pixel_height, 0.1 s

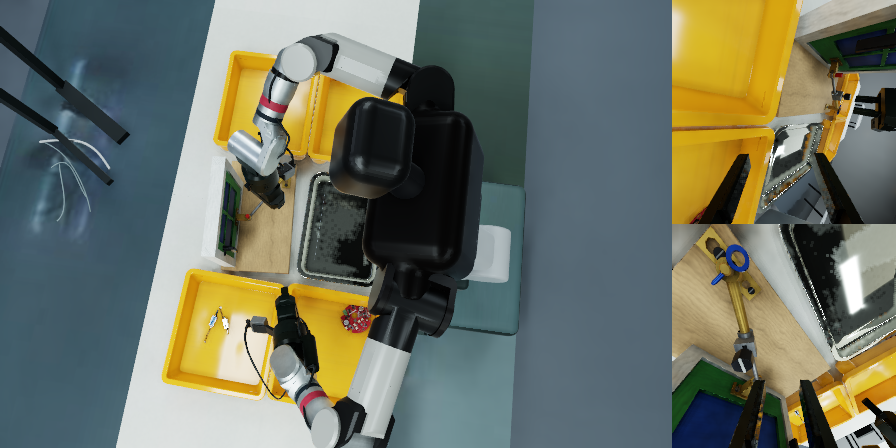R -195 1313 338, 2 97 -23, 72 -18 -67, 30. L -140 1329 53, -14 71 69, -14 -71 69, 63. Camera 1457, 0 98 20, 100 0 0

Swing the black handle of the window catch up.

R264192156515505501499 L287299127500500500499
